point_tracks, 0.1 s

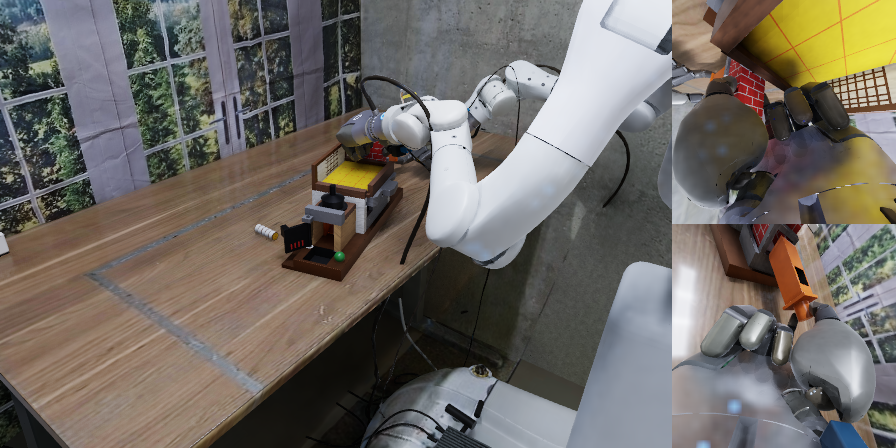R 148 -190 1345, -93 16 -33, 1 -90 -45, 20, tips -67 -145 228, -65 -175 228, -38 -144 129, -10 -143 128, 2 -156 117. L 87 -164 1195, 20 54 82, -92 -19 35, 40, tips -66 139 223, -67 191 224, -30 148 125, -9 148 127, 6 160 114. Camera 550, 0 -88 -48
0: (433.6, 145.3, 1.385)
1: (392.8, 157.7, 1.354)
2: (393.7, 143.0, 1.336)
3: (-0.067, -0.145, 0.228)
4: (-0.065, -0.175, 0.228)
5: (-0.038, -0.144, 0.129)
6: (-0.010, -0.143, 0.128)
7: (0.002, -0.156, 0.117)
10: (366.3, 115.4, 1.097)
11: (361.8, 150.8, 1.206)
12: (386.4, 154.6, 1.185)
13: (-0.066, 0.139, 0.223)
14: (-0.067, 0.191, 0.224)
15: (-0.030, 0.148, 0.125)
16: (-0.009, 0.148, 0.127)
17: (0.006, 0.160, 0.114)

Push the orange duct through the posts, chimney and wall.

0: (433.2, 146.6, 1.379)
1: (392.4, 156.1, 1.344)
2: (392.9, 147.4, 1.334)
10: (366.3, 115.4, 1.097)
11: (364.8, 151.3, 1.203)
12: (383.3, 154.1, 1.187)
13: (-0.067, 0.139, 0.223)
